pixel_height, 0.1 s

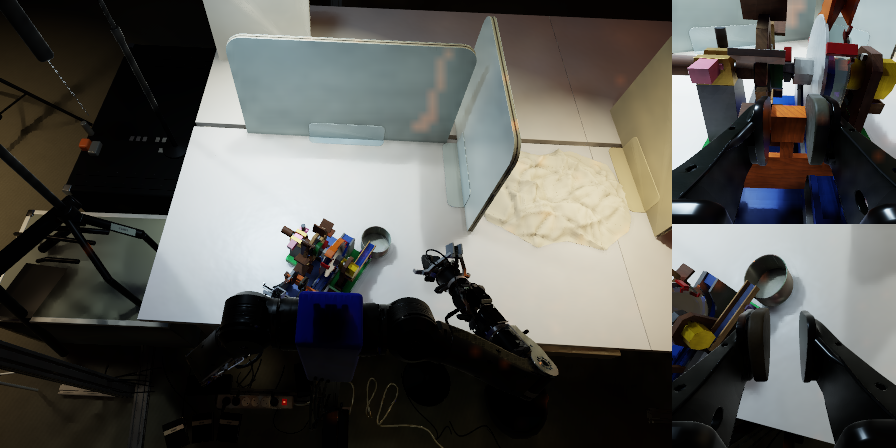R 270 1036 456, -26 59 77, 94 34 7, 20. L -94 1142 443, 53 -3 85, 84 -2 -53, 24. Camera 1278, 1 88 48, 100 -1 0

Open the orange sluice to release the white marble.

R426258240499497500480 L299281129498501504513
